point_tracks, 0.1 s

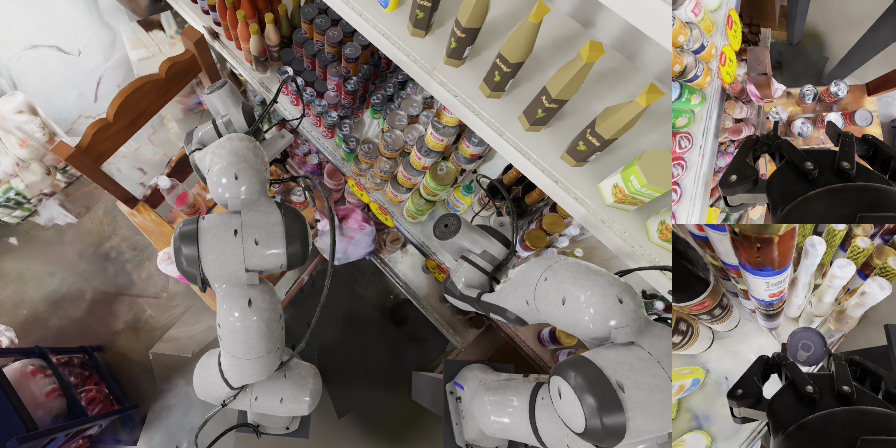R 430 123 1137, 55 35 76, -5 92 -38, 56. L -177 -130 1201, 31 56 77, -68 70 -24, 76. Camera 1335, 0 -30 -95
0: (475.3, 255.1, 1.045)
1: (486.1, 254.6, 1.151)
2: (488.5, 280.2, 1.122)
10: (258.7, 152.7, 1.109)
11: (265.5, 191.6, 1.190)
12: (288.3, 170.0, 1.212)

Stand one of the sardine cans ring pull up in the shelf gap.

0: (477.4, 254.9, 1.064)
1: (489.6, 260.2, 1.161)
2: (490.4, 272.0, 1.149)
10: (261.2, 147.6, 1.147)
11: (262.2, 184.4, 1.231)
12: (286.0, 165.9, 1.257)
